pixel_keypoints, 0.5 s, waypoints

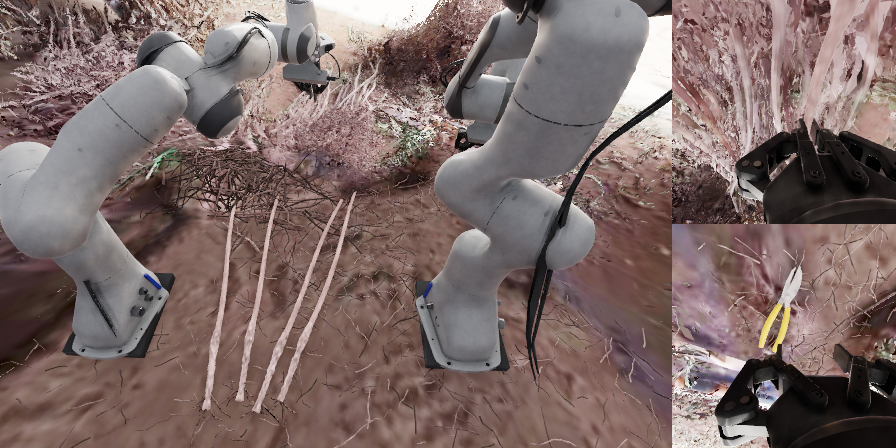R 408 -190 1035, 4 54 84, -96 -22 19, 72. L -80 -450 1251, 6 45 89, -97 -17 15, 11. Camera 773, 0 -65 -76

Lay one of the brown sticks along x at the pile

R651357500652408501624400499 L473271503474312502480313503
